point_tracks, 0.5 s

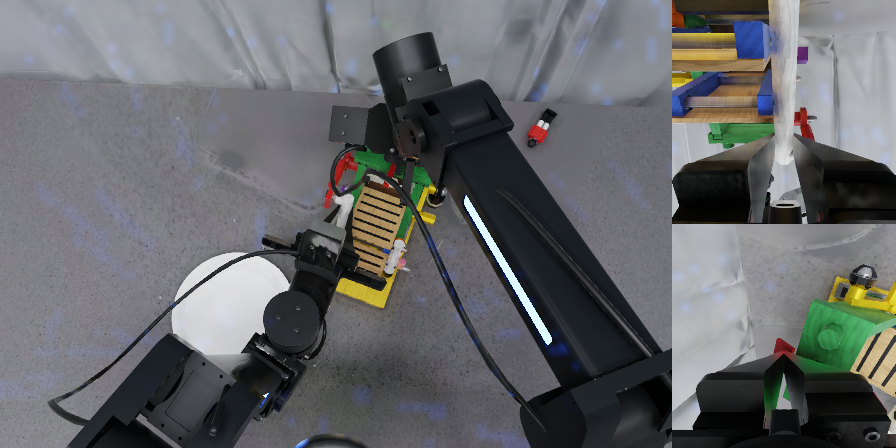R 97 -119 656, 3 -15 99, -12 98 15, 0. L 11 -13 672, 35 -85 39, -93 -34 10, 15. Camera 768, 0 -31 -95
0: (421.0, 132.9, 0.537)
1: (409.3, 128.3, 0.654)
2: (407.2, 143.2, 0.657)
10: (311.1, 293.3, 0.625)
11: (332.0, 210.3, 0.674)
12: (355.5, 218.9, 0.670)

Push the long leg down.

0: (421.1, 132.8, 0.537)
1: (409.5, 128.0, 0.654)
2: (407.4, 143.0, 0.657)
10: (311.2, 296.1, 0.637)
11: (336.6, 216.2, 0.686)
12: (349.9, 221.1, 0.683)
